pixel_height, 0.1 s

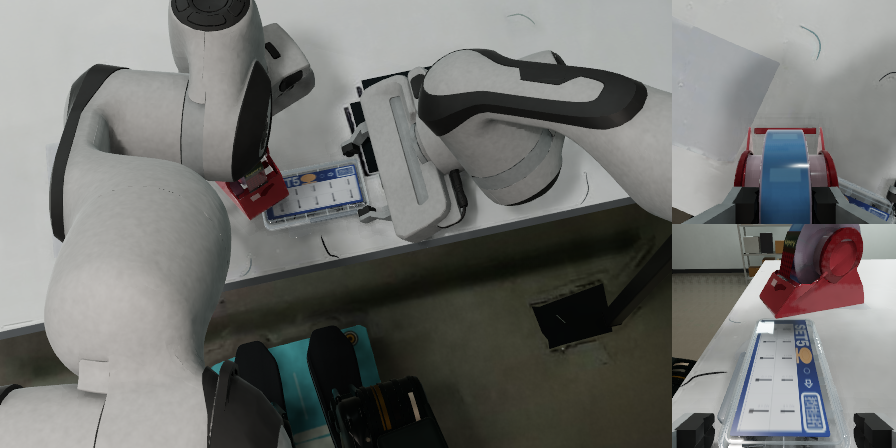R 29 1135 503, -80 57 -18, -22 1 98, 77. L -115 1036 510, -2 100 1, 81 1 58, 28. Camera 1157, 0 93 37, 100 0 0

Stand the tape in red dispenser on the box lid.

R360180022500500500501 L256146130499450498494
